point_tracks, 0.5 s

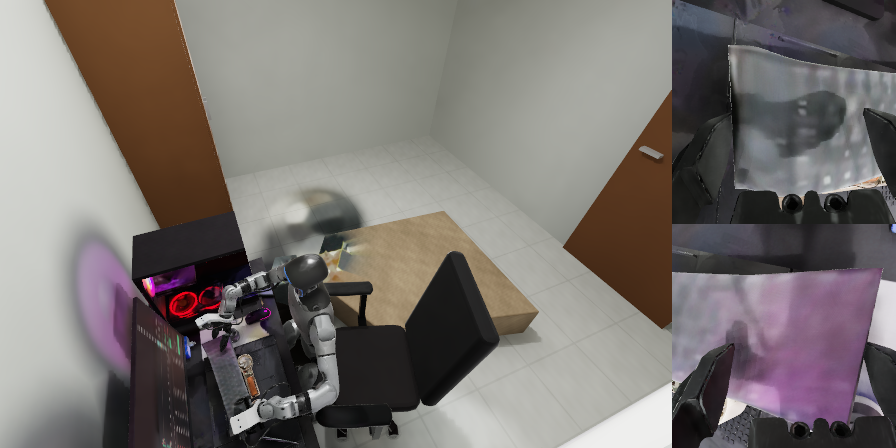R -482 488 1355, -28 96 9, -60 -25 76, 84. L -330 669 1147, -75 47 47, -40 -88 24, 84. Camera 1372, 0 -73 -69
0: (225.3, 316.0, 1.344)
1: (222.4, 350.2, 1.315)
2: (213.9, 336.9, 1.394)
10: (263.0, 410.1, 1.091)
11: (235.6, 402.1, 1.160)
12: (245.7, 432.8, 1.135)

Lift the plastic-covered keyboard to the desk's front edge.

0: (242.7, 311.0, 1.353)
1: (239.0, 344.9, 1.320)
2: (230.0, 332.3, 1.400)
10: (278.0, 403.3, 1.102)
11: (250.2, 392.9, 1.172)
12: (258.6, 423.7, 1.149)
